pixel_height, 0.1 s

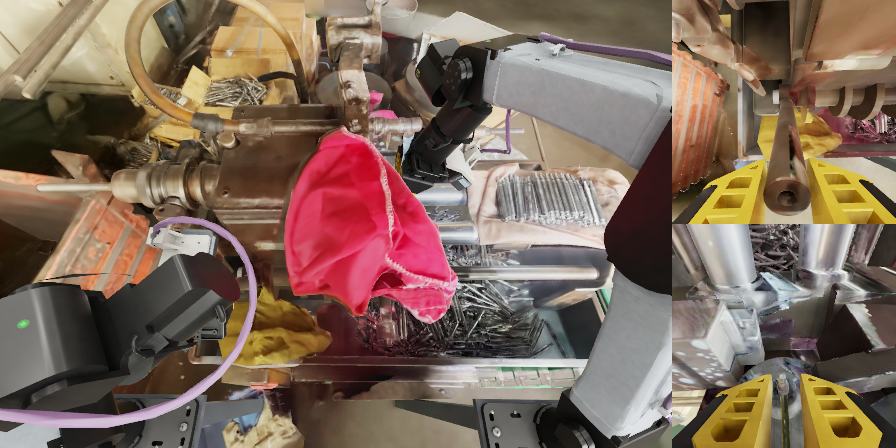R 117 462 337, -35 94 -3, -1 -4 -100, 17. L -188 444 127, -1 85 53, 100 2 -2, 25. Camera 539, -1 88 48, 100 1 0

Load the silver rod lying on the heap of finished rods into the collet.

R405181077500501501499 L212275102490499499475
